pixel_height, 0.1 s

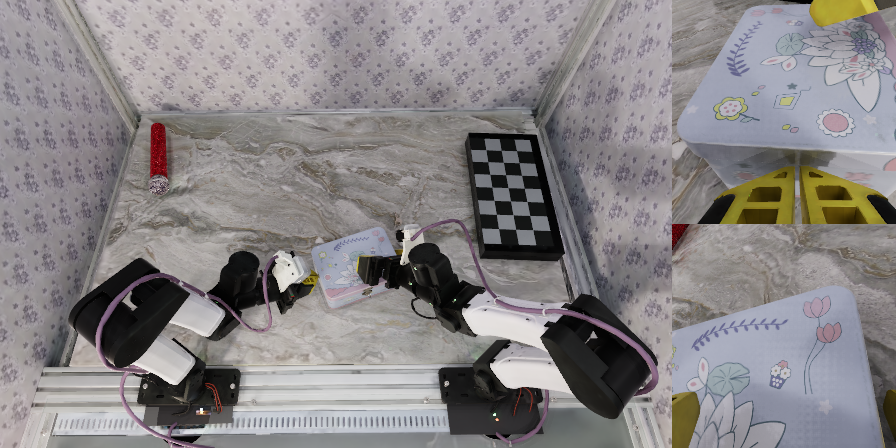R 92 876 430, -54 50 67, 83 43 35, 93. L -58 895 390, 85 37 39, 41 1 -91, 0. Camera 952, -1 86 51, 100 1 0

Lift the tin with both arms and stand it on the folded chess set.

R377257082500495503499 L315279057499501500501
